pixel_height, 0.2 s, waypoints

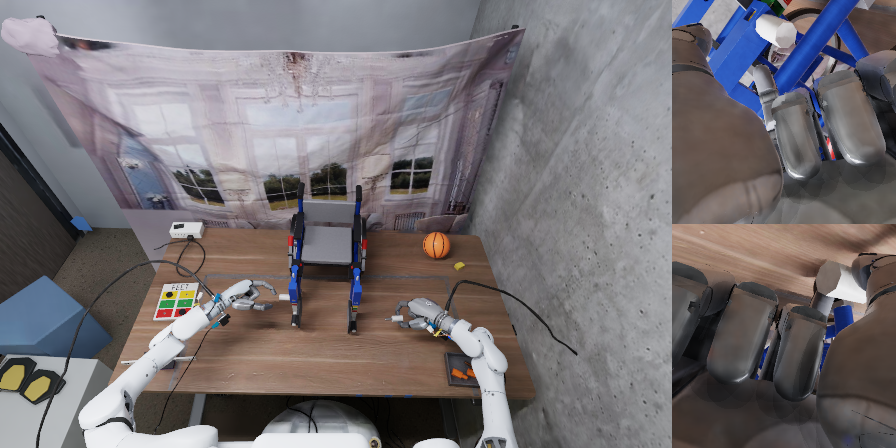R 263 1128 578, -49 87 6, 7 11 -99, 17, tips -52 -143 232, -49 -169 232, -25 -138 135, -4 -141 131, 14 -147 123. L -185 1036 591, 88 44 -15, 13 7 99, 39, tips -64 138 221, -63 189 222, -30 148 124, -9 149 120, 11 155 112. Camera 1244, 3 74 67, 100 -3 0

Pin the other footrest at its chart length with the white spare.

R386306157507503501483i500500500m500500500 L272303217522511518508t499499500i499502500
